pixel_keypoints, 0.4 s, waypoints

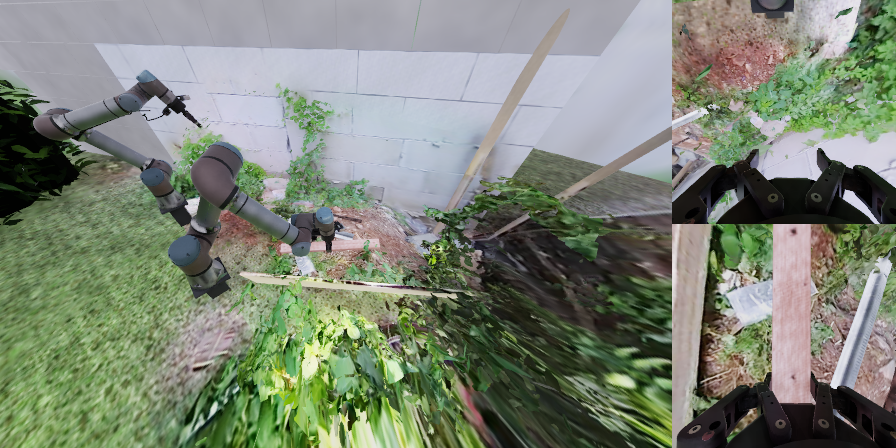R -36 126 1135, 5 55 83, -2 -83 55, 57. L -887 -641 1277, 36 41 84, -65 -53 54, 88. Camera 998, 0 -70 -71

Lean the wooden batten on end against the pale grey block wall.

R479471496486494506485486487
